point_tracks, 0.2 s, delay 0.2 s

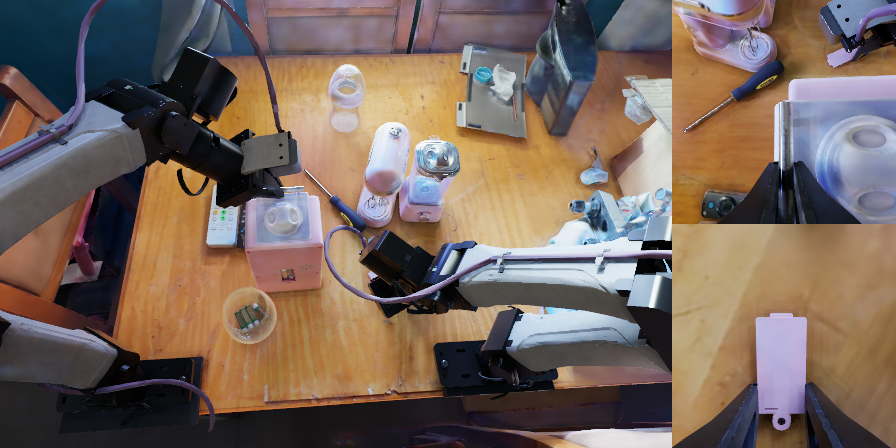R 96 121 732, -19 18 96, 86 -43 26, 25. L -94 -54 604, 57 30 76, 9 90 -43, 7. Camera 716, 4 -46 -89
0: (410.7, 286.4, 0.617)
1: (376.8, 293.8, 0.727)
2: (396.4, 282.6, 0.738)
10: (213.5, 156.2, 0.513)
11: (276.2, 197.3, 0.599)
12: (275.7, 182.2, 0.610)

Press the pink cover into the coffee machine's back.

0: (410.7, 286.5, 0.617)
1: (377.8, 293.3, 0.727)
2: (395.4, 283.1, 0.737)
10: (221.2, 124.5, 0.540)
11: (284.1, 163.2, 0.624)
12: (280.7, 155.3, 0.635)
